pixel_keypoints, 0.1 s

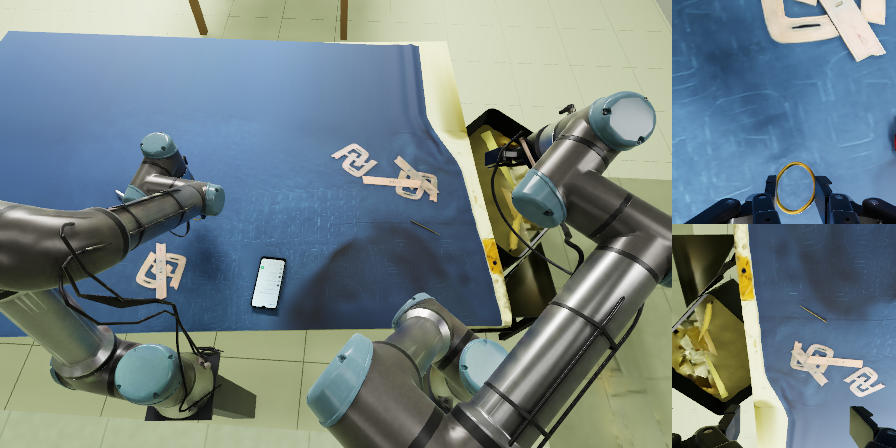R 366 -125 801, -2 3 100, -100 0 -2, 88. L -426 -35 1186, 0 49 87, -94 -29 16, 35. Camera 1059, 0 -49 -87

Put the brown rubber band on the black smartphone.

L350449498361480496366483501
